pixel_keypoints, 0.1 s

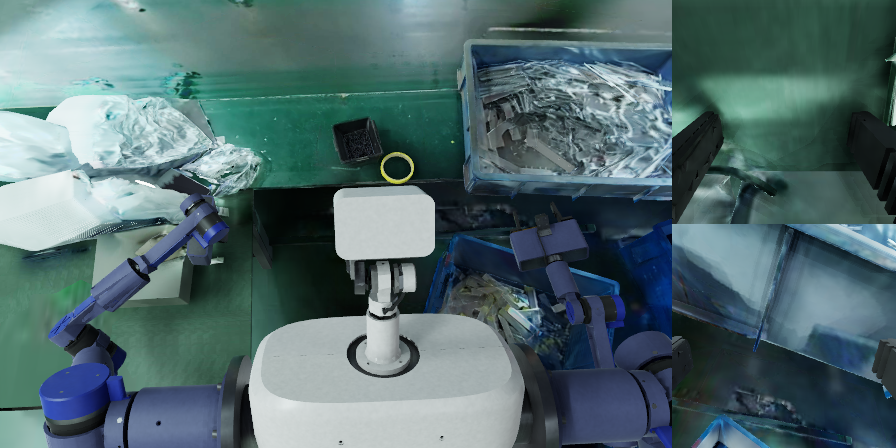R 487 -29 1202, -2 -74 67, 94 -24 -23, 82. L -333 49 1269, -14 32 94, -3 95 -33, 55. Camera 1218, -1 -35 -94

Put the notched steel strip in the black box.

R712539500676490500719475500 L367512498371556497374510499
